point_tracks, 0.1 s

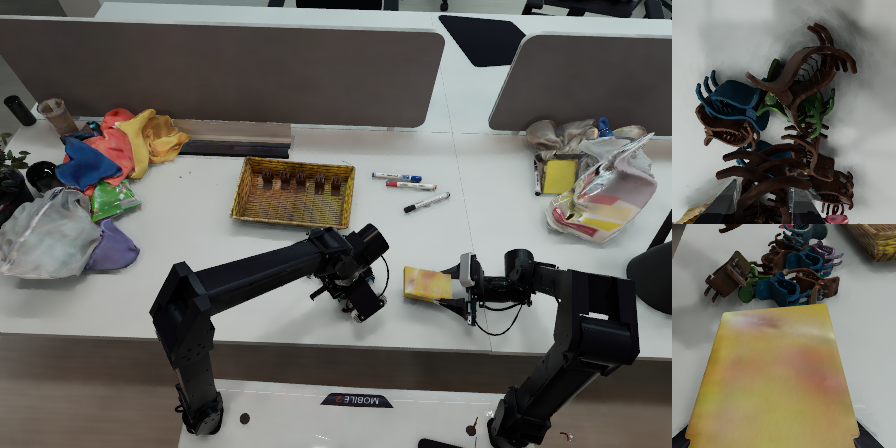R 230 143 913, -93 3 38, 21 -80 56, 60. L 24 118 882, 8 25 96, -82 56 -8, 19. Camera 896, 1 -56 -83
0: (492.9, 288.2, 0.868)
1: (435.4, 302.4, 0.891)
2: (437.7, 271.2, 0.936)
10: (343.4, 270.0, 0.766)
11: (339.5, 282.8, 0.880)
12: (354.0, 272.6, 0.884)

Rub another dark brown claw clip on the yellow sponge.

0: (493.1, 289.1, 0.871)
1: (436.5, 296.1, 0.908)
2: (437.7, 280.3, 0.931)
10: (355.5, 282.2, 0.761)
11: (357.7, 279.3, 0.881)
12: (366.8, 267.1, 0.877)
